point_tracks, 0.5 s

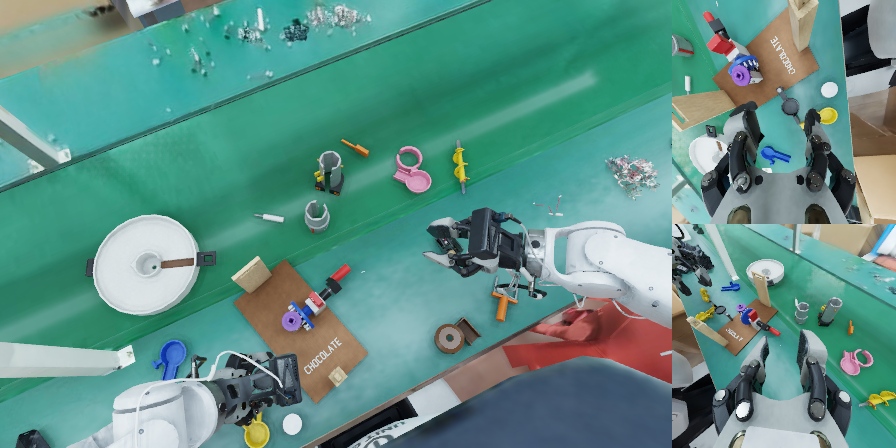R 161 32 692, -92 -9 38, 22 -92 32, 40. L -126 268 695, 37 10 92, 18 97 -18, 60. Camera 910, 0 -33 -95
0: (505.1, 250.3, 0.646)
1: (427.2, 258.9, 0.682)
2: (432.2, 226.3, 0.701)
10: (218.7, 400.2, 0.585)
11: (266.7, 403.0, 0.688)
12: (260.0, 355.3, 0.702)

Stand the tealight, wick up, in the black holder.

0: (505.0, 250.3, 0.646)
1: (427.1, 259.1, 0.682)
2: (432.2, 226.2, 0.701)
10: (245.5, 419.9, 0.606)
11: (271.5, 429.6, 0.710)
12: (272.5, 381.0, 0.730)
